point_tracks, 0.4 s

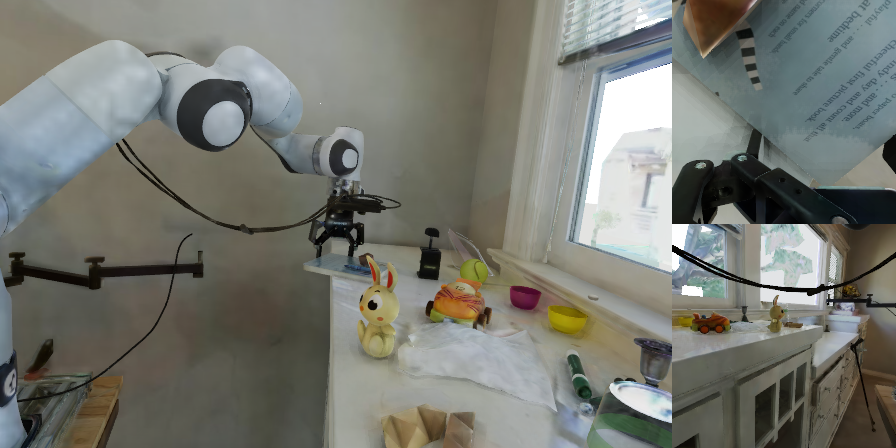R -4 97 1052, -12 98 14, -93 -6 -35, 88. Camera 248, 8 -99 -14
0: (339.5, 216.0, 1.035)
1: (352.6, 260.1, 1.071)
2: (315.5, 259.0, 1.033)

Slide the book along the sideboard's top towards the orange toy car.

0: (346.1, 219.1, 0.979)
1: (360.2, 265.3, 1.015)
2: (321.3, 264.9, 0.977)
